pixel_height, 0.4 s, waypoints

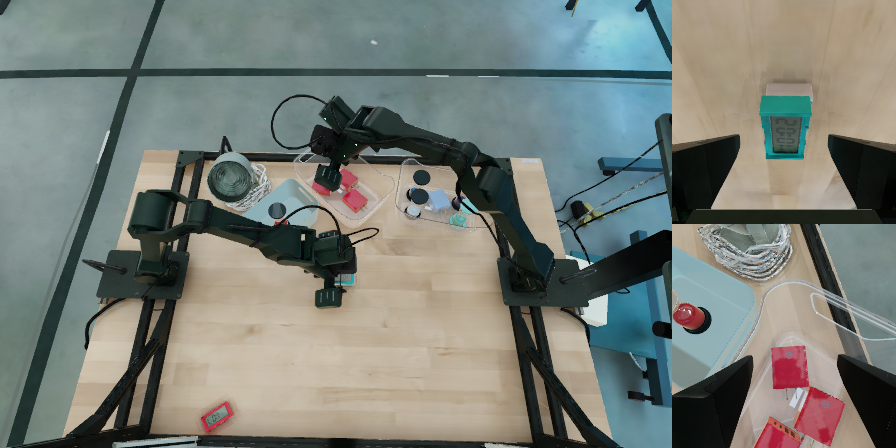R -28 806 536, -52 85 14, 26 0 96, 63. L 24 898 261, 50 87 -2, 2 1 100, 71. Camera 935, 1 91 41, 100 -1 0

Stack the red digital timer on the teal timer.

R323165129500500500501 L342277036500500500509
